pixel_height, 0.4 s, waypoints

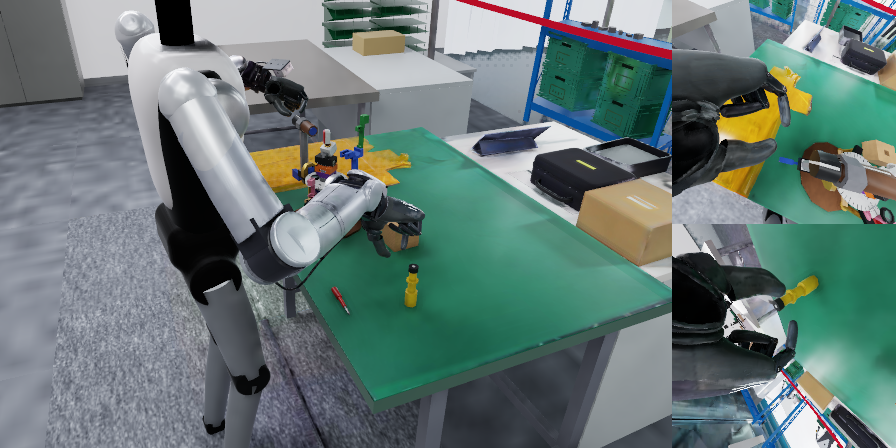R 135 655 1001, 24 92 -30, 78 -1 62, 34, tips 73 131 69, 40 135 144, 26 99 68, 2 107 72, -20 113 68. L -117 520 1523, 31 70 -65, -95 18 -26, 22, tips 49 -126 86, 7 -126 145, -8 -97 68, -29 -99 69, -49 -97 67. Camera 768, 0 51 86, 100 0 0

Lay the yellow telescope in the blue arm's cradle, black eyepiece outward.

R408257111488503491505t500500500i500500500m500500500r500500500 L295112249500500500503i500501500l500500500
